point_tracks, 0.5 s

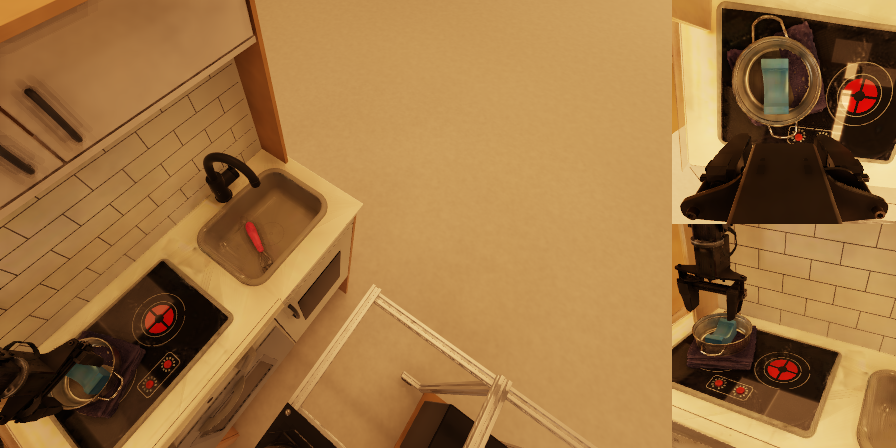R -345 206 409, -3 46 89, 50 -76 41, 55. Camera 567, 0 -47 -88
0: (-16.1, 378.3, 0.303)
1: (47.5, 409.5, 0.393)
2: (96.3, 354.0, 0.425)

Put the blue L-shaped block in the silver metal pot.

done
